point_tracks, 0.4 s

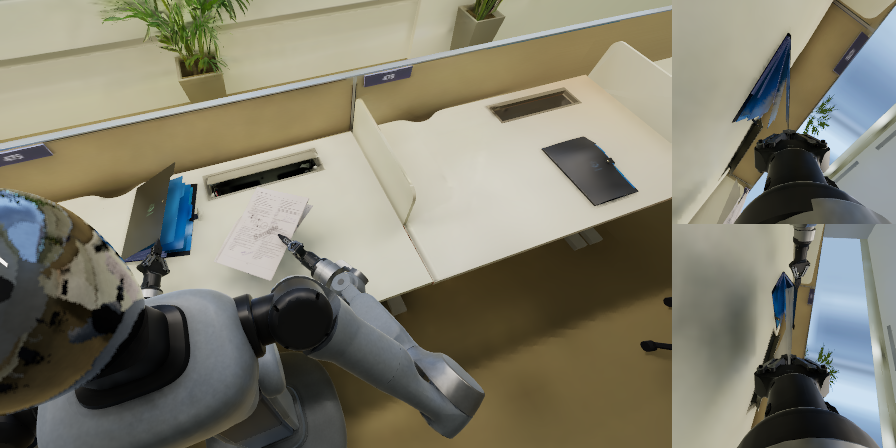R -178 42 1033, -73 -49 48, -23 -49 -84, 5. L -587 56 1065, -16 -83 53, -54 -37 -76, 1. Camera 1066, 1 -53 -85
0: (306.0, 257.2, 0.975)
1: (281.8, 238.8, 1.044)
2: (278.9, 235.2, 1.022)
10: (152.9, 274.5, 1.001)
11: (154.7, 240.0, 1.057)
12: (160.8, 242.2, 1.073)

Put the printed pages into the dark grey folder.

0: (293.9, 242.3, 0.984)
1: (269.0, 226.2, 1.049)
2: (266.2, 223.1, 1.031)
10: (145.4, 274.2, 0.987)
11: (148.6, 239.1, 1.042)
12: (154.8, 241.1, 1.057)
